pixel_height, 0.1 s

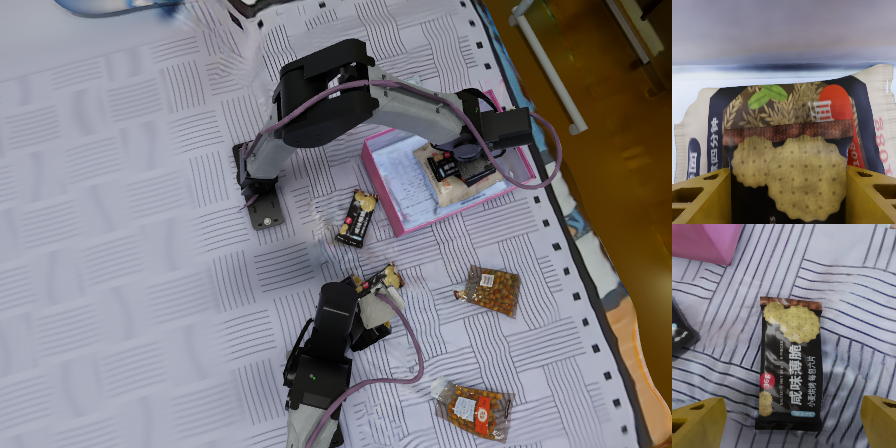R 63 730 -33, 46 80 38, 58 5 -81, 70. L 287 762 270, 38 91 16, 38 0 -92, 51. Camera 804, 0 99 16, 100 0 0

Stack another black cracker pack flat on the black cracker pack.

R371295059512500496499 L470155043500500500497
